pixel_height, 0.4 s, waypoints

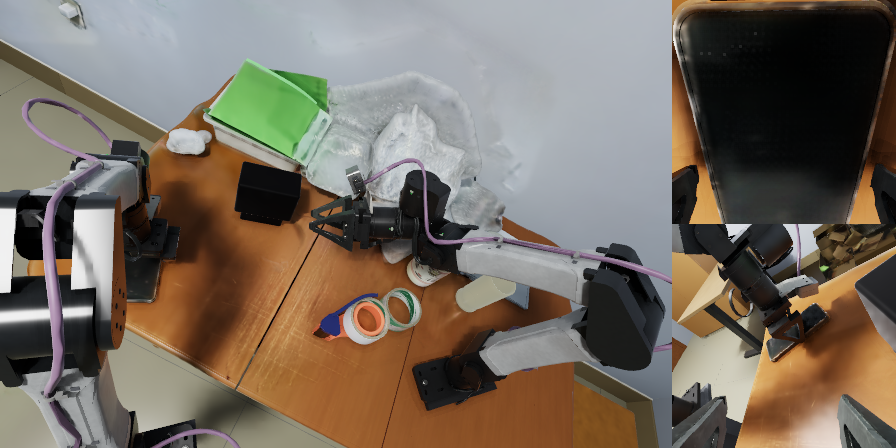R 137 516 332, -96 27 2, 18 58 79, 57. L -166 691 297, 0 100 -2, 100 0 9, 90. Camera 711, 27 81 52, 95 -32 0

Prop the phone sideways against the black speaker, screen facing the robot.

R318220195500500500499 L139253015503500501500
